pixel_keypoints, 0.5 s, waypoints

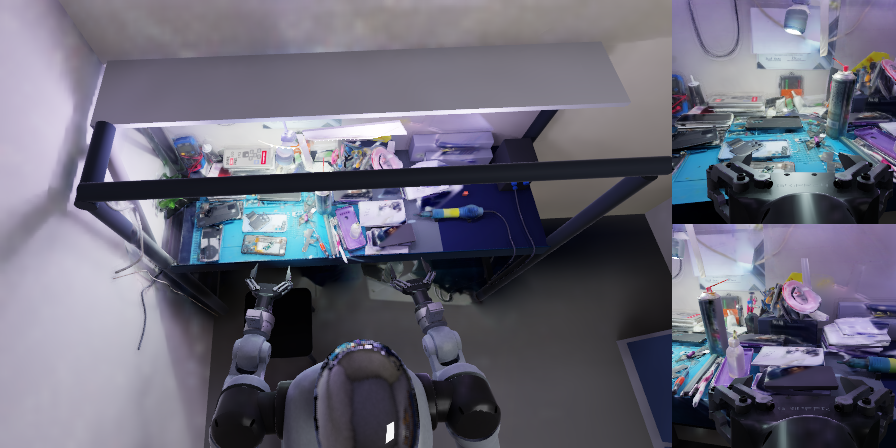R 228 120 1247, -21 -73 65, 98 -18 12, 102. L -202 131 1236, 9 -76 65, 100 8 -5, 102. Camera 1302, 0 -42 -91

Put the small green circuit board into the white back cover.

L424595502448559514425552515
